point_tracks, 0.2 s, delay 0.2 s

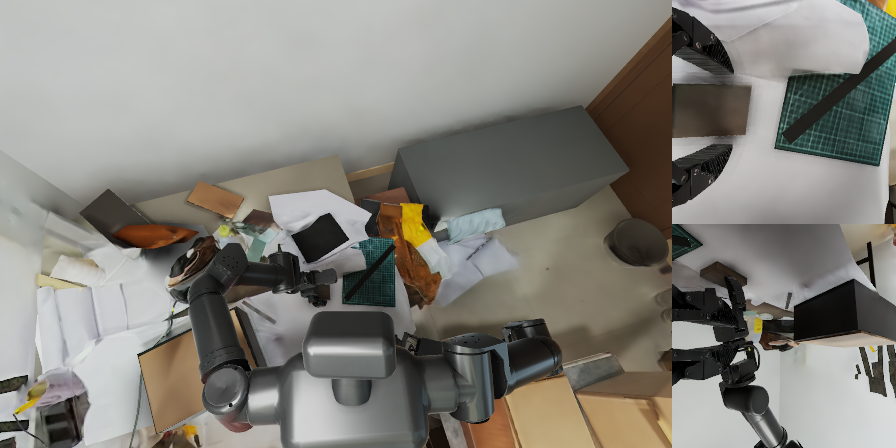R 49 353 1143, -92 -26 31, -16 -46 -87, 22. L -55 270 1368, 35 32 88, 16 90 -40, 86. Camera 1394, -1 -41 -91
0: (384.5, 341.3, 1.106)
1: (351.2, 329.5, 1.161)
2: (349.7, 327.2, 1.125)
10: (310.0, 285.9, 1.262)
11: (324.3, 303.8, 1.347)
12: (320.5, 278.1, 1.389)

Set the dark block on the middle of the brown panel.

10: (310.2, 286.5, 1.270)
11: (324.4, 304.5, 1.354)
12: (320.6, 278.8, 1.397)
